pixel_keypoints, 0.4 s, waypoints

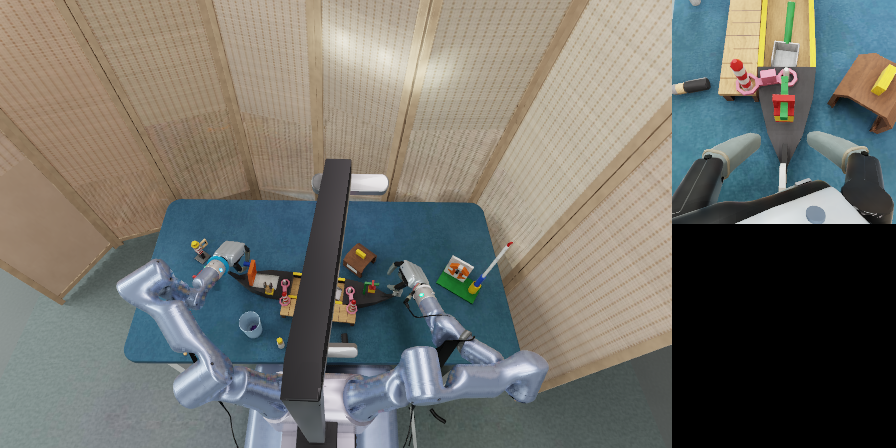R 181 189 1262, -67 37 65, 10 -82 57, 36, tips 3 70 132, 5 129 139, -7 87 84, -25 86 81, -44 91 80. L -320 146 1330, 32 57 76, 14 -82 55, 14, tips -1 74 134, 1 114 141, 11 83 87, 29 83 82, 48 89 80. Camera 1333, 2 -55 -83

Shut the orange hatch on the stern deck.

R581568500553596498553570502t500501500i500499500 L410536492420558496418565502t500500500i500500500
